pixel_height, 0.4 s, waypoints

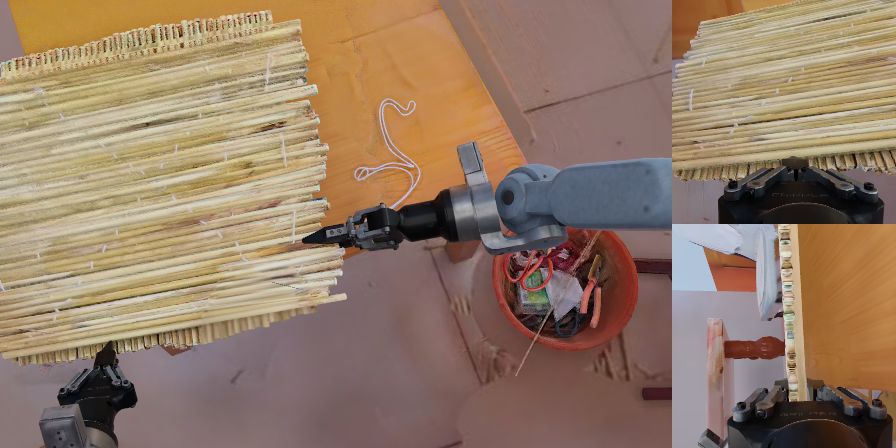R -31 994 323, -97 21 -12, 21 98 4, 22. L -304 1053 195, -10 65 75, 99 0 13, 0. Camera 1530, 0 94 33, 100 0 0

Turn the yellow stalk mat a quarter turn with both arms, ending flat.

R308269529498515500478 L100317480500506500500
